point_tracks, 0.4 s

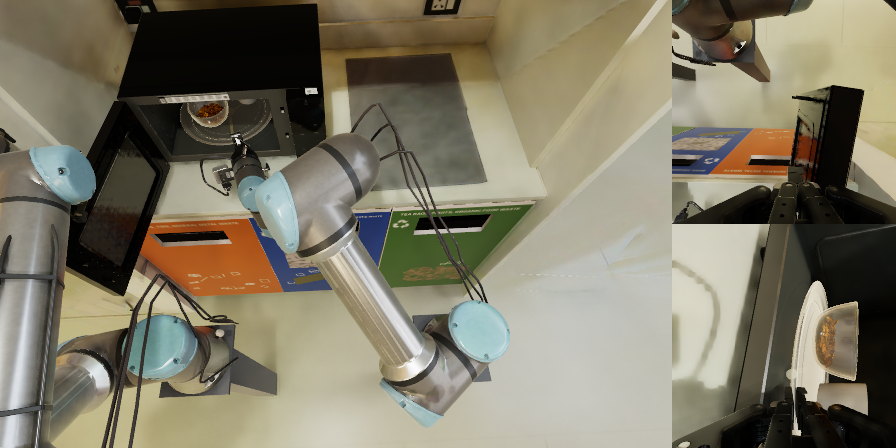R -290 -246 1086, -32 -59 74, -16 -74 -65, 6. L -519 -17 732, 1 39 92, -100 7 -1, 0. Camera 921, -2 -47 -88
0: (244.9, 160.6, 0.997)
1: (241.1, 146.0, 1.095)
2: (238.2, 138.4, 1.078)
10: (33.8, 186.6, 0.622)
11: (75.1, 215.8, 0.732)
12: (85.1, 215.1, 0.733)

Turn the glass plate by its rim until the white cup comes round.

0: (212.7, 166.7, 0.987)
1: (223.0, 148.2, 1.084)
2: (221.4, 142.2, 1.071)
10: (33.7, 186.7, 0.622)
11: (75.1, 215.8, 0.732)
12: (85.1, 215.1, 0.733)
